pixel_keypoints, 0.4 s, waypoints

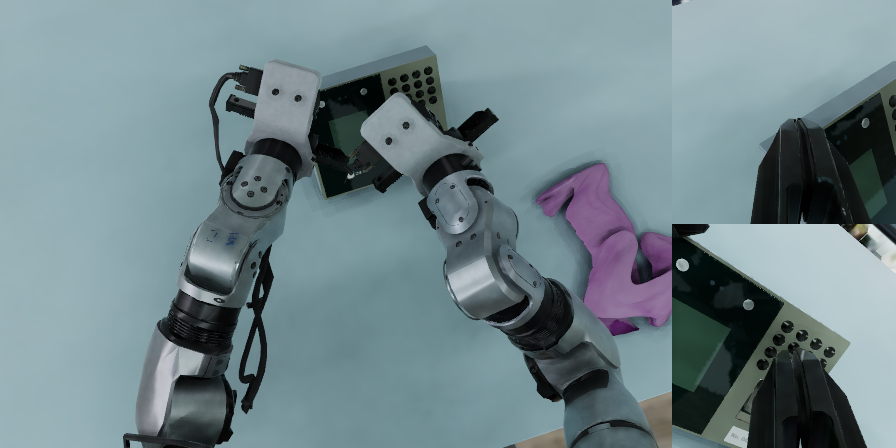R 72 -117 757, -28 -68 67, 72 -61 -33, 0. L -24 -137 763, 28 -73 63, 95 30 -7, 0. Camera 847, 0 -18 -98

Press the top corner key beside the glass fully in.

R613439498564330499579311498 L440401486490282486471272485
